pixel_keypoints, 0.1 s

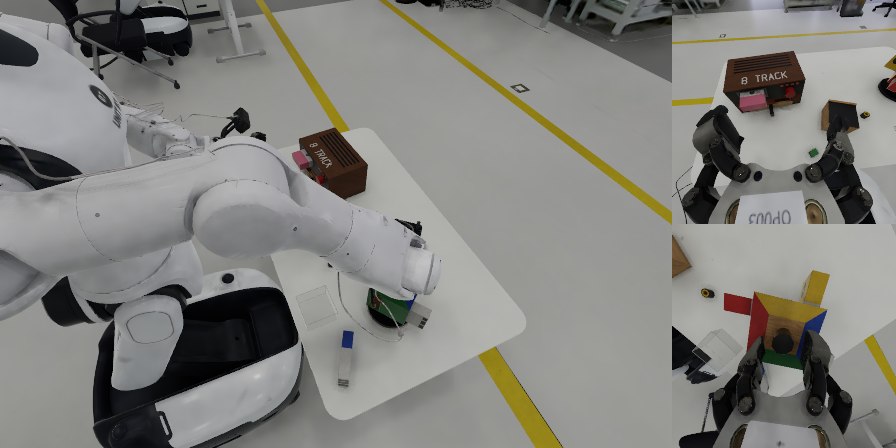R 154 135 790, 14 23 96, 96 23 -19, 52. L -200 -213 991, 91 -4 40, 29 75 -59, 120. Camera 865, 0 -62 -78

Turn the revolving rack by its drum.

R565577507549578505575588507 L394393500
